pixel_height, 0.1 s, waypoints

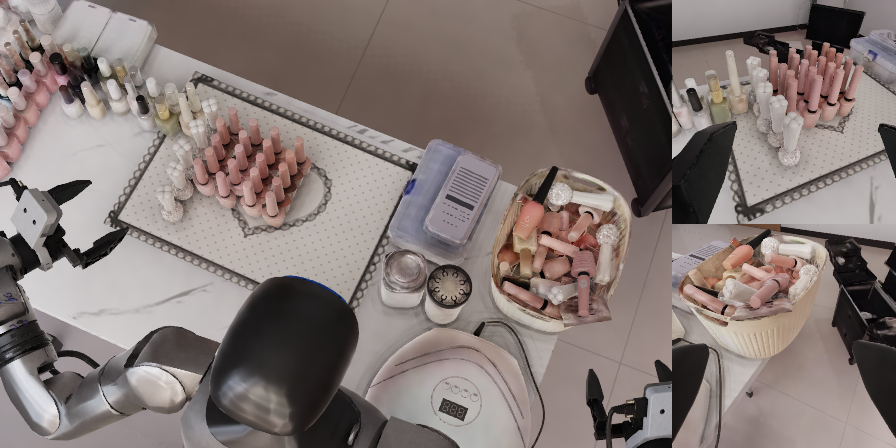R 355 1181 272, -13 31 94, 99 7 12, 82. L -300 1160 479, 75 23 62, 64 -4 -77, 82. Camera 1320, 0 93 37, 100 0 0

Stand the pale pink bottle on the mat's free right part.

R624368141499503501459
